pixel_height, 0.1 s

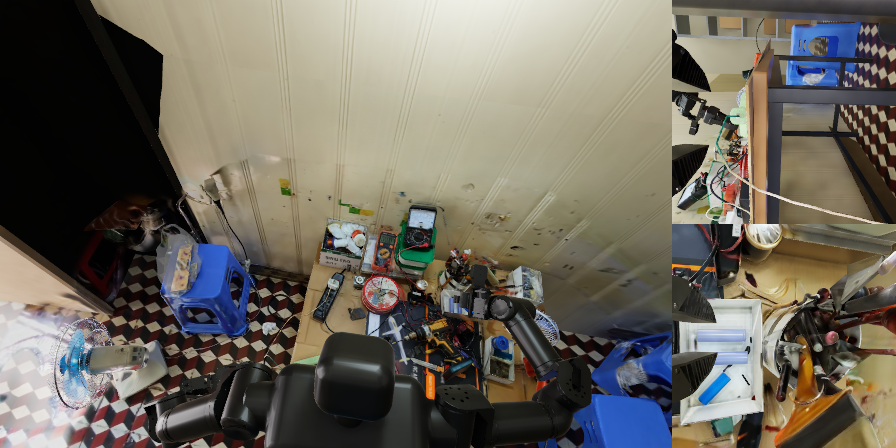R 508 1294 507, 6 91 40, 99 0 -15, 24. L -244 1404 263, 95 17 24, -25 0 97, 44. Camera 1435, 2 84 55, 100 -3 0

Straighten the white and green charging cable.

R462300141500500500501 L256374031499500501501
